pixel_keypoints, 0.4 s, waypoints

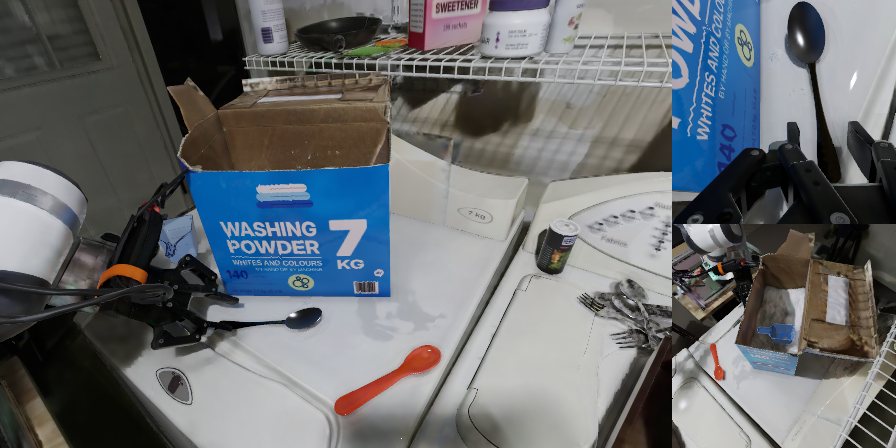R -169 139 554, 76 38 52, -7 85 -52, 36. Camera 446, -8 -82 -57

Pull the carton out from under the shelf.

R300455236398517288373583257
